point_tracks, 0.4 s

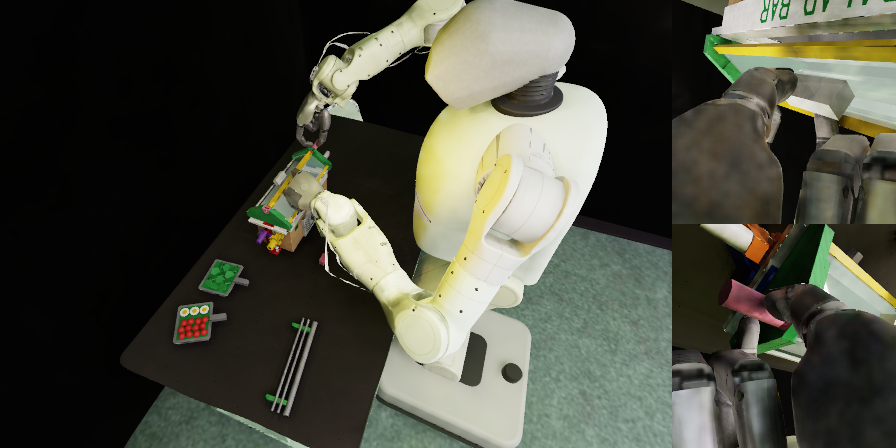R -66 -247 1095, 15 81 57, 87 17 -47, 13, tips -29 -86 195, -26 -104 195, -15 -76 100, 4 -80 92, 22 -87 79. L -90 -115 1000, -12 -12 99, -87 -46 -16, 26, tips -33 87 194, -32 119 193, -12 79 98, 5 80 91, 24 86 80. Camera 863, 0 -65 -76
0: (307.1, 106.6, 1.027)
1: (310.3, 144.6, 1.103)
2: (319.2, 145.2, 1.087)
3: (-0.029, -0.086, 0.195)
4: (-0.026, -0.104, 0.195)
5: (-0.015, -0.076, 0.100)
6: (0.004, -0.080, 0.092)
7: (0.022, -0.087, 0.079)
10: (306.0, 183.8, 0.881)
11: (297.2, 179.7, 0.996)
12: (311.5, 187.5, 1.003)
13: (-0.033, 0.087, 0.194)
14: (-0.032, 0.119, 0.193)
15: (-0.012, 0.079, 0.098)
16: (0.005, 0.080, 0.091)
17: (0.024, 0.086, 0.080)

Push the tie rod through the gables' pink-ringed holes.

0: (306.2, 107.5, 1.024)
1: (310.7, 145.6, 1.098)
2: (317.2, 146.1, 1.087)
10: (306.0, 183.8, 0.881)
11: (296.9, 179.6, 0.996)
12: (311.8, 187.6, 1.004)
13: (-0.033, 0.088, 0.194)
14: (-0.031, 0.119, 0.193)
